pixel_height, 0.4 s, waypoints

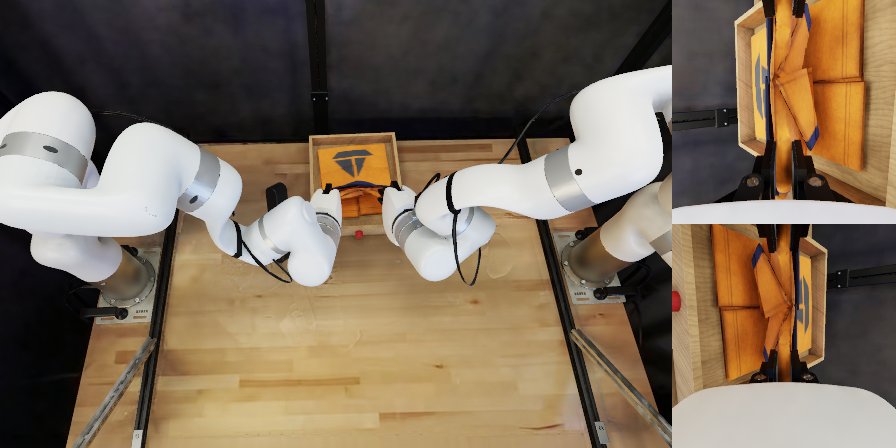R 113 868 485, -21 59 78, -2 -80 60, 12. L -8 870 481, 14 59 80, 3 80 -60, 12. Camera 964, 0 90 43, 100 0 0

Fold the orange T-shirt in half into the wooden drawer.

R385199090501499500488 L334202087501500500488
